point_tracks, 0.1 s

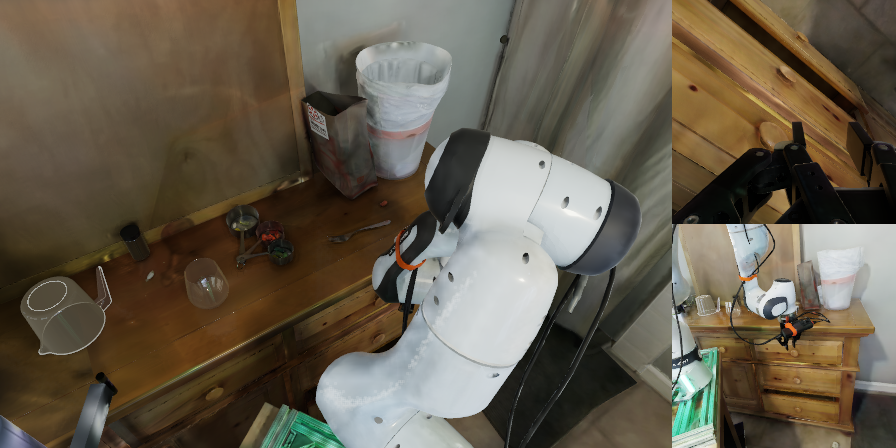R 173 195 1118, -11 59 80, -33 74 -59, 36. Camera 860, -1 -69 -73
0: (417.5, 278.5, 1.022)
1: (407.8, 292.7, 1.135)
2: (402.5, 311.5, 1.102)

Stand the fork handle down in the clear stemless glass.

0: (410.3, 258.6, 0.957)
1: (407.3, 278.1, 1.066)
2: (406.6, 298.7, 1.031)
